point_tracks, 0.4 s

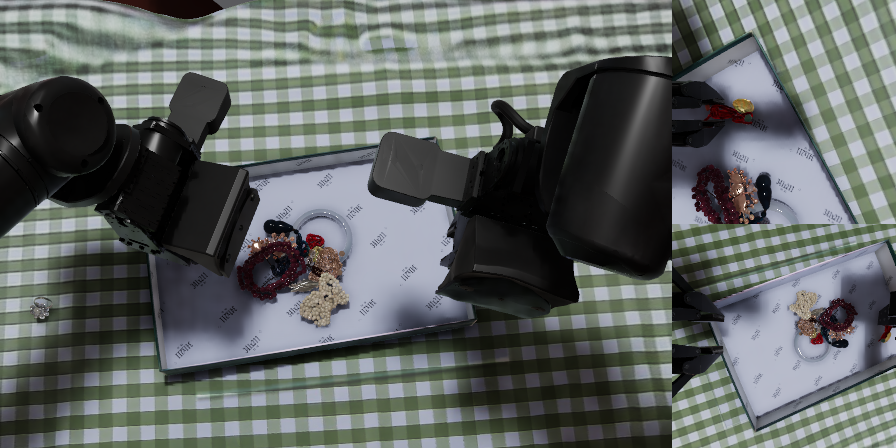R 122 24 804, -20 25 95, 23 -93 30, 23. L -164 24 909, 0 29 96, 94 32 -10, 16. Camera 904, 0 -30 -95
0: (509.0, 216.0, 0.690)
1: (456.2, 268.9, 0.797)
2: (464.1, 227.7, 0.810)
10: (166.3, 213.4, 0.794)
11: (203.0, 250.8, 0.908)
12: (173.3, 240.5, 0.911)

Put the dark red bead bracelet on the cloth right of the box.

0: (440.2, 202.0, 0.706)
1: (400.8, 258.9, 0.812)
2: (402.8, 218.3, 0.825)
10: (165.3, 211.0, 0.787)
11: (207.2, 251.8, 0.899)
12: (167.3, 237.9, 0.904)
